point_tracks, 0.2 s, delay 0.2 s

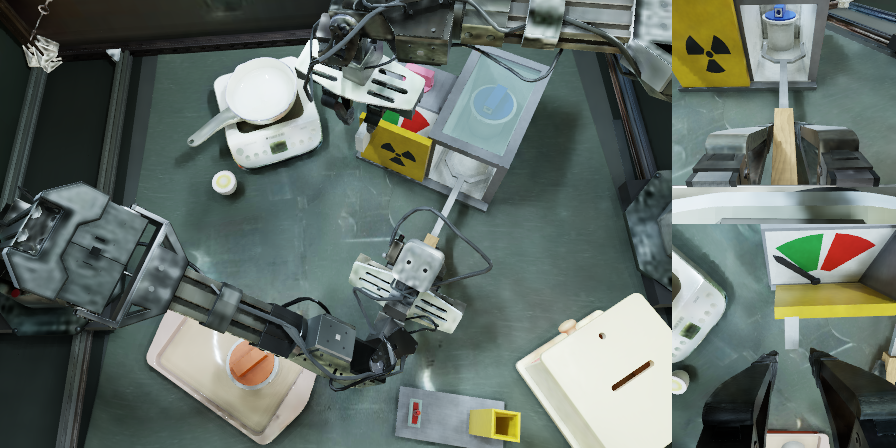R 33 -138 671, 11 28 95, 89 41 -22, 23. L 130 38 715, 45 -59 67, 88 42 -21, 18. Camera 732, -7 -36 -93
0: (354.1, 70.3, 0.557)
1: (346.4, 115.8, 0.676)
2: (374.8, 127.4, 0.667)
10: (396.1, 309.5, 0.634)
11: (439.1, 256.0, 0.711)
12: (414.8, 244.5, 0.719)

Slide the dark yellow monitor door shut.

0: (354.0, 70.3, 0.557)
1: (346.6, 115.9, 0.676)
2: (374.7, 127.3, 0.667)
10: (357.9, 382.0, 0.597)
11: (402.8, 315.4, 0.676)
12: (386.9, 307.2, 0.681)
